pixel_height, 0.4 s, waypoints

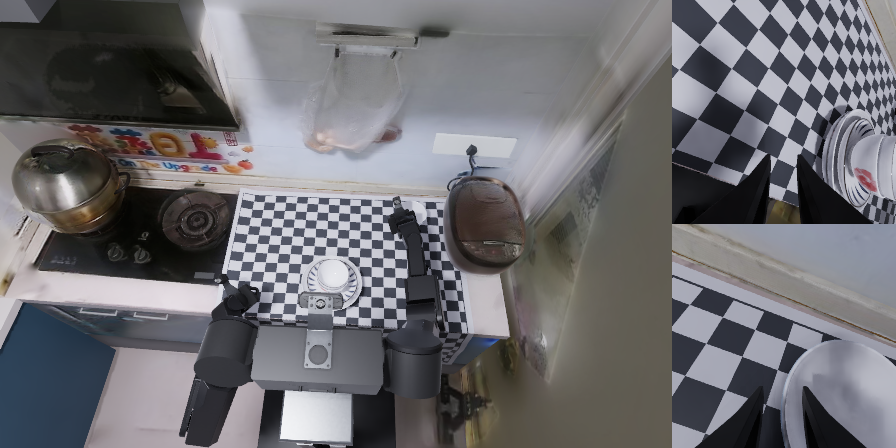R 241 1276 824, -8 61 79, 95 -20 25, 28. L -267 1220 485, 28 72 64, 72 -60 36, 19. Camera 1345, 0 85 52, 100 0 0

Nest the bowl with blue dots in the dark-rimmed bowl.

R397215064499500499472 L254292124500500500501
